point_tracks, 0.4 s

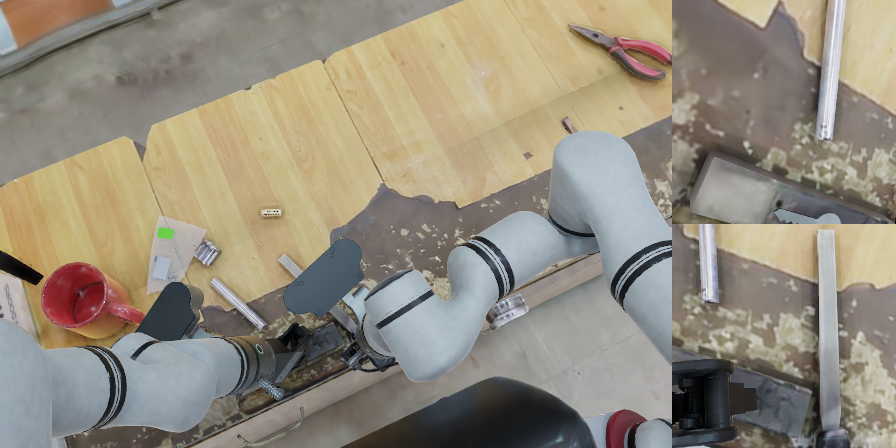R 41 152 876, -7 22 97, 70 -68 21, 46. L -46 168 853, 32 14 94, 57 -82 -8, 0. Camera 911, 0 -30 -95
0: (379.5, 334.1, 0.759)
1: (349.8, 358.1, 0.869)
2: (384.6, 322.2, 0.883)
10: (259.6, 361.3, 0.740)
11: (304.3, 349.7, 0.852)
12: (295.3, 362.2, 0.854)

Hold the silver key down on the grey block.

0: (378.5, 336.0, 0.766)
1: (349.1, 360.0, 0.875)
2: (383.7, 324.1, 0.889)
10: (259.5, 361.5, 0.747)
11: (303.9, 349.8, 0.859)
12: (295.1, 362.3, 0.860)
